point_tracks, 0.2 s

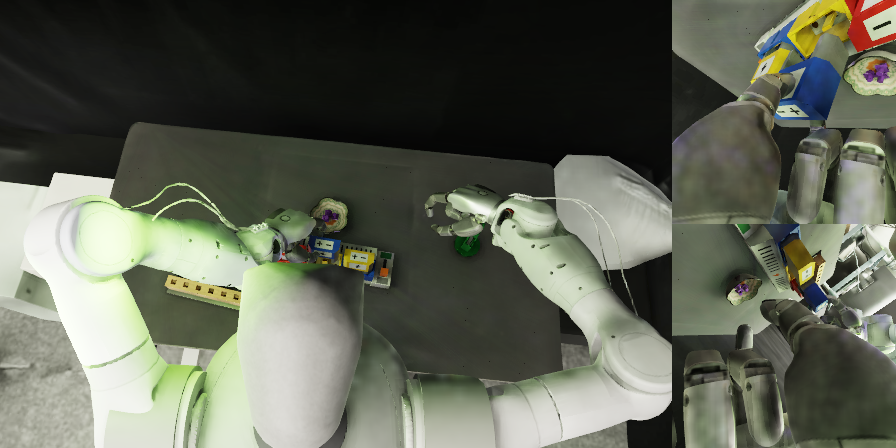R 217 -8 1085, -58 37 72, 16 92 -35, 20, tips -49 -76 197, -46 -102 196, -29 -73 101, -9 -77 96, 10 -85 87. L -43 49 1080, 32 38 87, 15 -92 35, 29, tips -45 78 195, -46 117 196, -23 80 98, -2 81 92, 15 86 84. Camera 1199, 1 -35 -94
0: (474.5, 198.7, 0.998)
1: (430.4, 212.5, 1.092)
2: (434.4, 228.9, 1.078)
3: (-0.049, -0.076, 0.197)
4: (-0.046, -0.102, 0.196)
5: (-0.029, -0.073, 0.101)
6: (-0.009, -0.077, 0.096)
7: (0.010, -0.085, 0.087)
10: (295.9, 225.4, 0.976)
11: (318.5, 235.6, 1.089)
12: (314.9, 256.2, 1.072)
13: (-0.045, 0.078, 0.195)
14: (-0.046, 0.117, 0.196)
15: (-0.023, 0.080, 0.098)
16: (-0.002, 0.081, 0.092)
17: (0.015, 0.086, 0.084)

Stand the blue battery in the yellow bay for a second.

0: (474.5, 198.7, 0.998)
1: (430.3, 212.0, 1.092)
2: (434.5, 229.2, 1.077)
3: (-0.049, -0.077, 0.197)
4: (-0.046, -0.102, 0.195)
10: (297.6, 229.6, 0.998)
11: (318.5, 245.3, 1.106)
12: (317.1, 253.5, 1.098)
13: (-0.046, 0.077, 0.196)
